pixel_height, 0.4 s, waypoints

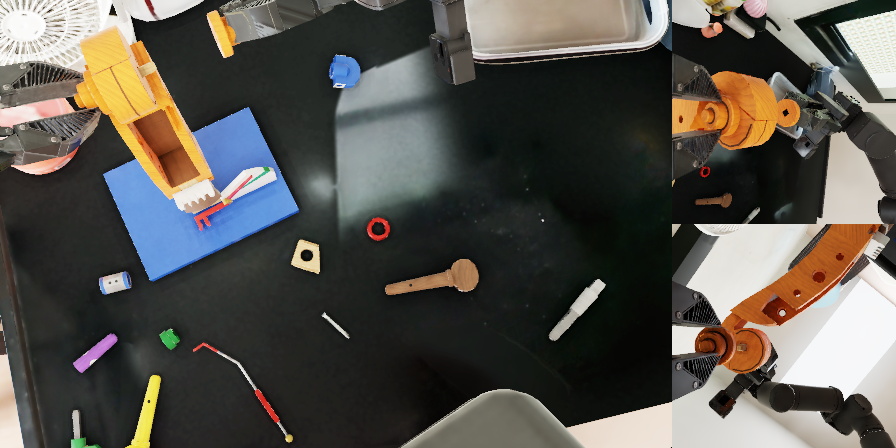R -81 598 282, -91 -4 -40, 28 -78 -55, 24. L -214 599 211, 79 49 37, 44 -2 -90, 29. Camera 928, 0 98 18, 100 0 0

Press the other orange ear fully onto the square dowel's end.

R216035330474499487476 L078103329500500500499
